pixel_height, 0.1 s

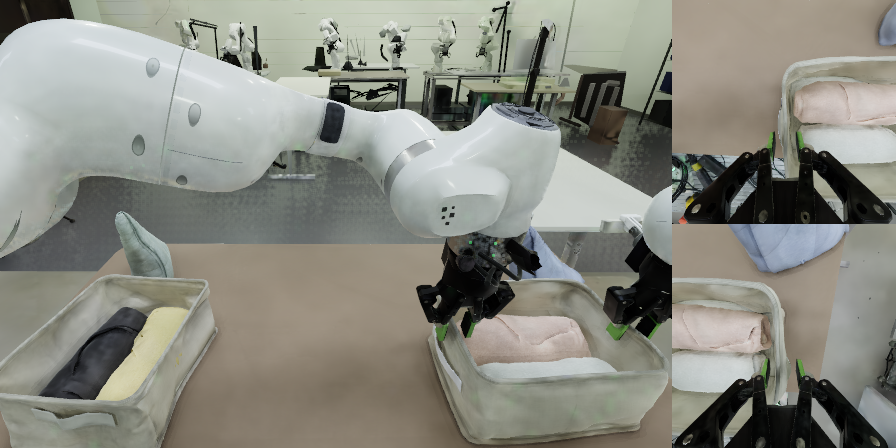R 473 439 447, -1 99 17, 100 0 7, 45. L 184 425 435, -1 98 17, 100 0 7, 36. Camera 556, 0 48 88, 100 0 0

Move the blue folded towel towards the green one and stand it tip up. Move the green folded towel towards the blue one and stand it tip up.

R633322133500500500499 L451310167500500500501
